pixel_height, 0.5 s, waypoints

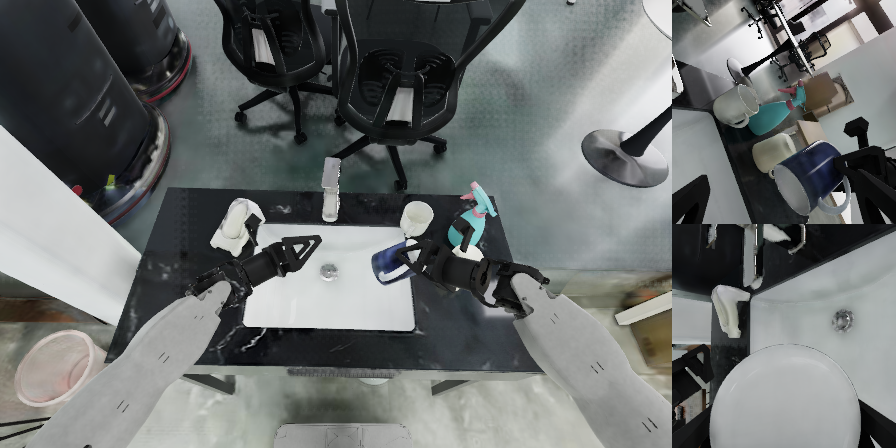R 171 627 308, -66 55 51, 64 77 -1, 75. L -41 613 338, 84 5 55, 32 -86 -40, 88. Base. Head 0 58. Camera 814, 2 85 53, 100 -2 0

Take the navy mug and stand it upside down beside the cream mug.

R454289151511489437460 L312245203555506534501
